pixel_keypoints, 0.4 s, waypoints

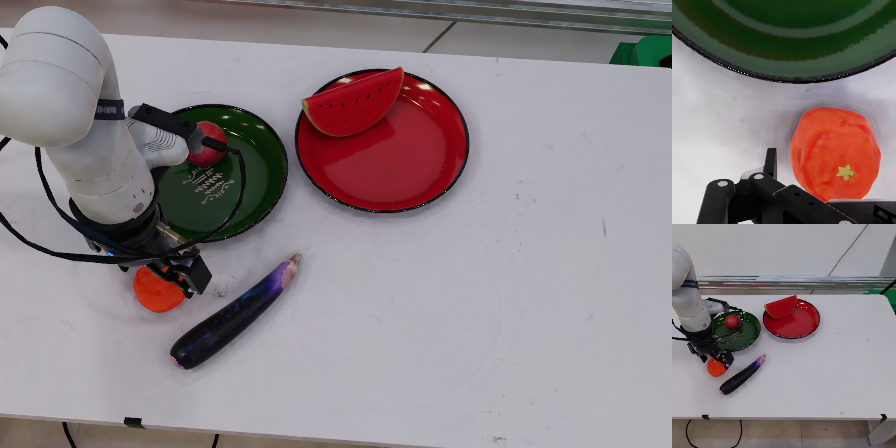R -221 69 848, -1 47 88, 92 36 -18, 88. Camera 813, 0 -47 -88

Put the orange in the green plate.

R301519503291561502362607503
